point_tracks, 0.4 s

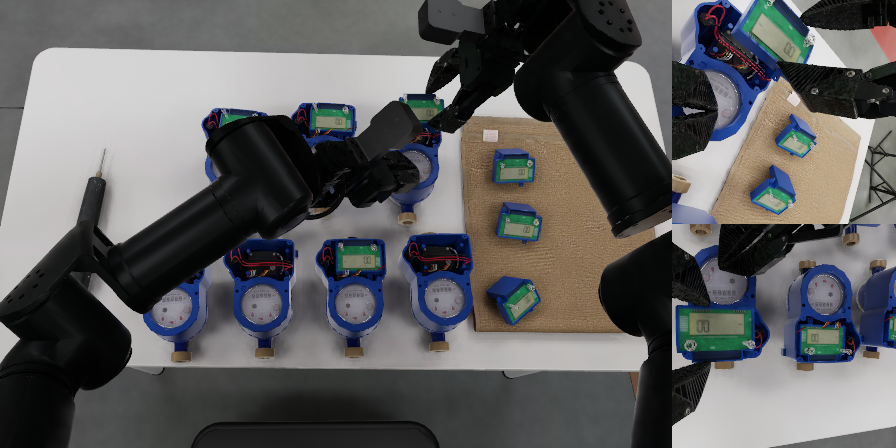R 149 -181 902, -39 28 88, 2 -95 31, 52. L 121 -84 924, 60 -10 80, 49 83 -26, 0. Camera 958, 3 -33 -94
0: (477.4, 68.8, 0.797)
1: (431.8, 129.1, 0.891)
2: (430.2, 88.2, 0.913)
10: (370.4, 173.7, 0.828)
11: (414.8, 176.8, 0.921)
12: (408.3, 166.7, 0.926)

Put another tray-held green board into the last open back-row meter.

0: (477.9, 76.3, 0.819)
1: (430.9, 131.8, 0.912)
2: (429.4, 98.0, 0.932)
10: (370.0, 174.2, 0.828)
11: (414.0, 177.5, 0.922)
12: (407.5, 167.5, 0.927)
